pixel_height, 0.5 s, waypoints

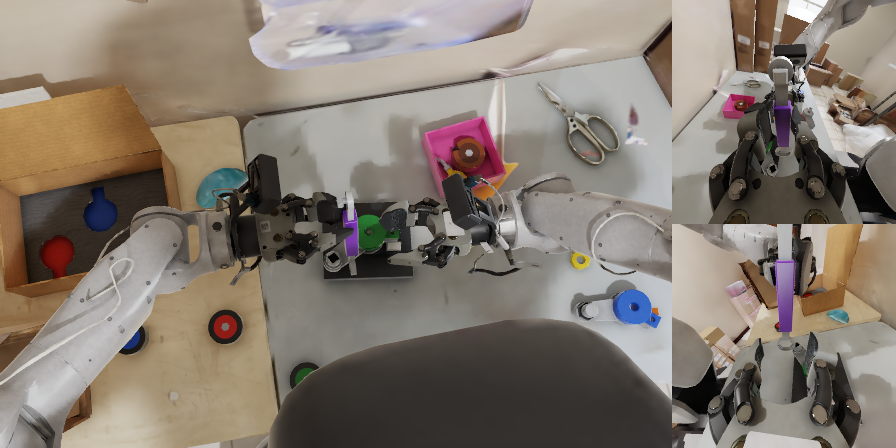R 75 912 197, -99 1 -16, -15 26 95, 58. L 9 847 206, 99 1 16, 16 -27 -95, 22. Camera 1088, 0 97 23, 100 0 0

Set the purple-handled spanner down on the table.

R358243177499500502499 L344222241500500500478
